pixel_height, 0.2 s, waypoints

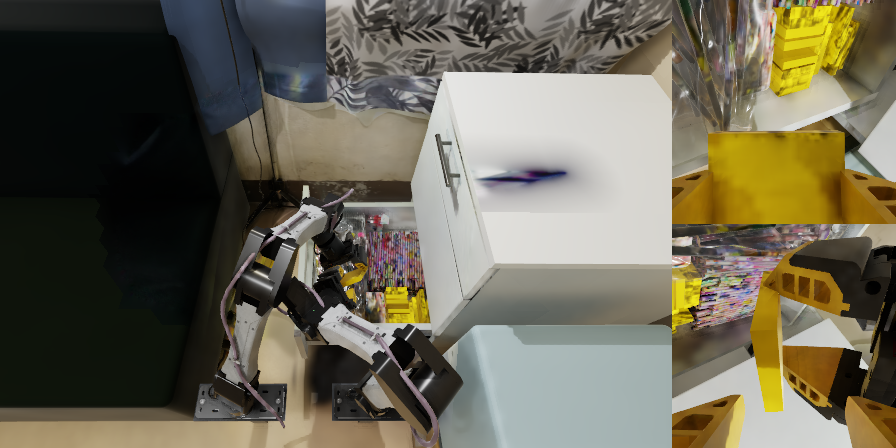R 40 868 381, 42 53 74, -45 -58 67, 50. L 64 922 436, 55 77 -32, 83 -53 14, 60. Camera 1299, 2 84 54, 100 -2 0

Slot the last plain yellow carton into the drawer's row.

R349283409494498497501 L352272377500500500487
